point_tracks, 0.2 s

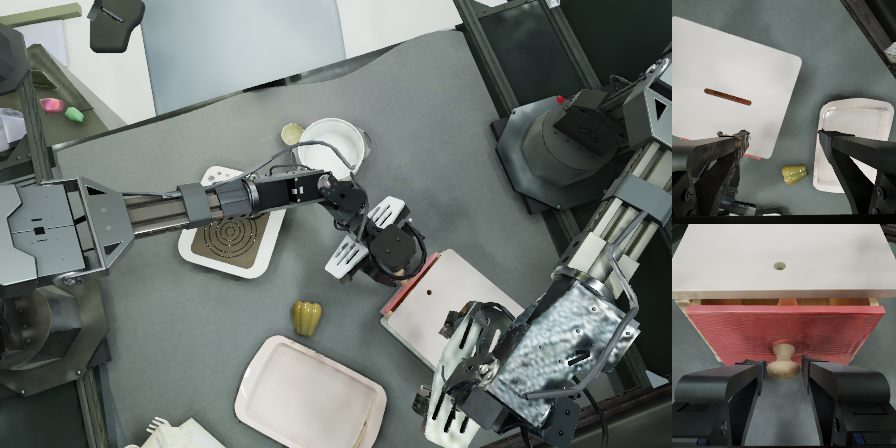R 99 81 695, 59 62 52, -66 74 -14, 25. L 129 175 547, -1 22 98, -42 89 -20, 60. Camera 756, -1 -21 -98
0: (355.3, 227.9, 0.633)
1: (406.0, 263.4, 0.698)
2: (388.1, 284.6, 0.692)
10: (465.9, 372.9, 0.430)
11: (425.7, 391.9, 0.539)
12: (449.0, 332.0, 0.555)

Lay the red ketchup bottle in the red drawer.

0: (361.9, 234.0, 0.631)
1: (407.4, 275.1, 0.694)
2: (399.5, 284.5, 0.691)
10: (465.8, 372.8, 0.430)
11: (425.6, 391.9, 0.540)
12: (449.0, 331.8, 0.556)
